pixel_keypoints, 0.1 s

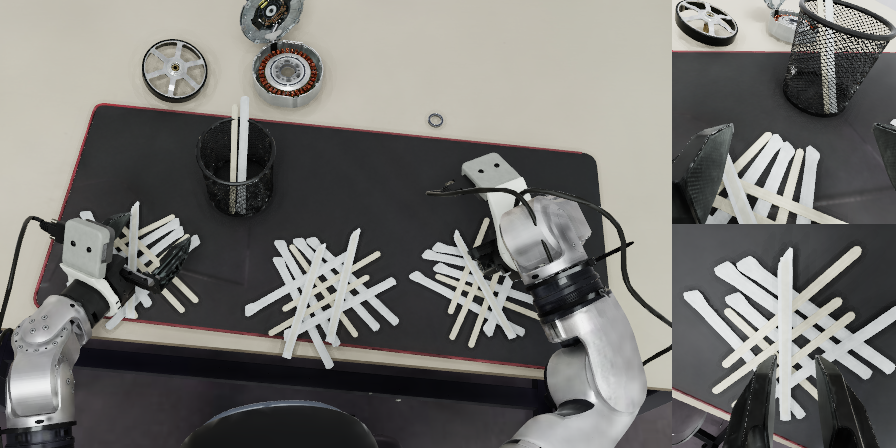R 185 44 882, -15 24 96, 91 -35 23, 24. L -209 9 860, 48 -63 61, 88 34 -34, 82. Camera 861, 6 -42 -91

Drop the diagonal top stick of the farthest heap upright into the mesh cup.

R691525509638568508665550507
